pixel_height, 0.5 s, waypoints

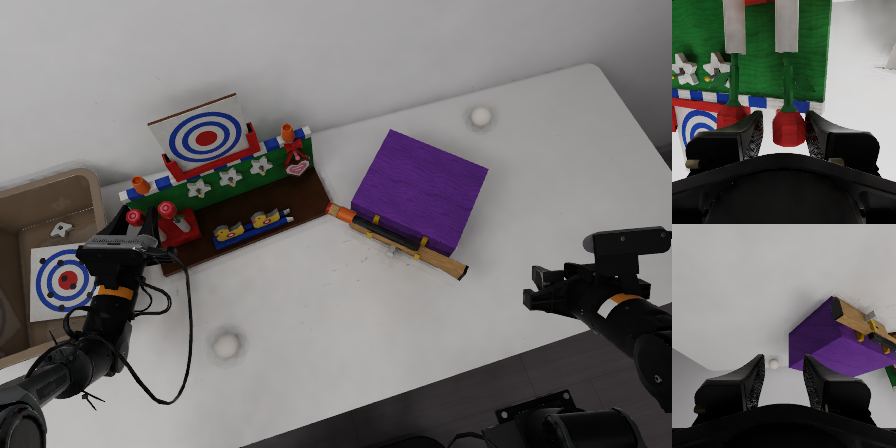R 299 568 166, -4 80 59, -100 2 -9, 38. L -317 630 281, 1 14 99, -100 1 1, 36. Camera 767, 0 92 39, 100 0 0

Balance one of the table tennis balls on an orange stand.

R555273199500500500501 L135251138493504502500
